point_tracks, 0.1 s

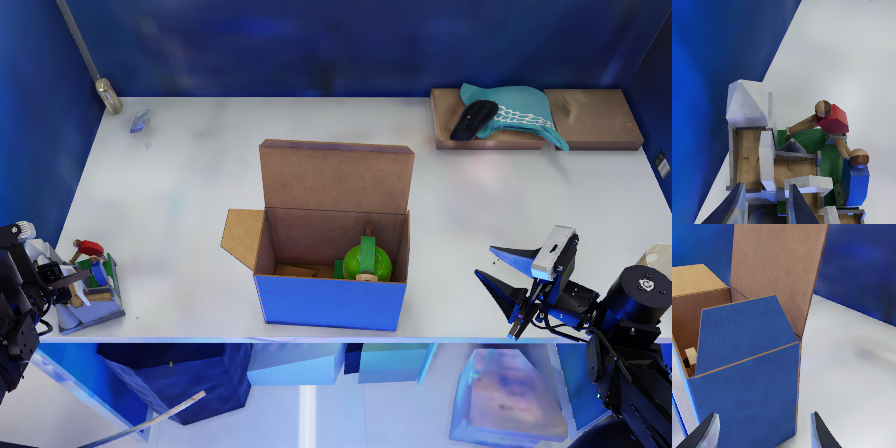R 214 54 742, -81 -44 39, 58 -69 43, 42. L -446 75 800, -29 -28 91, 93 -30 21, 21. Camera 854, 0 -57 -82
0: (573.4, 305.3, 0.695)
1: (478.7, 278.9, 0.729)
2: (498.8, 247.0, 0.755)
10: (20.5, 307.6, 0.691)
11: (54.5, 269.3, 0.804)
12: (26.2, 277.9, 0.796)

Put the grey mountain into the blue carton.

0: (571.4, 308.1, 0.700)
1: (476.7, 284.0, 0.731)
2: (495.7, 252.1, 0.761)
10: (21.2, 302.4, 0.700)
11: (53.5, 264.0, 0.812)
12: (26.1, 272.5, 0.804)
